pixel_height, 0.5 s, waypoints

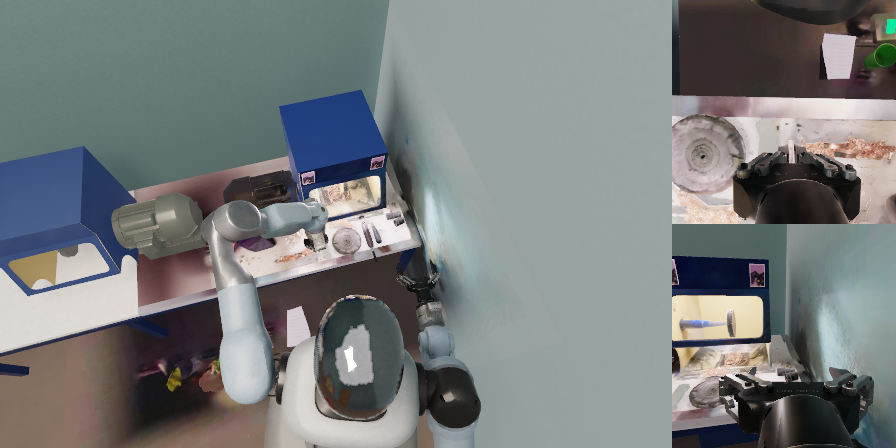R 274 1167 448, -8 24 97, 100 -2 8, 104. L -71 1342 552, 0 100 0, -96 0 -26, 10. Camera 1357, 0 89 45, 100 0 0

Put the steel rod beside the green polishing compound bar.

L317252014500501500511
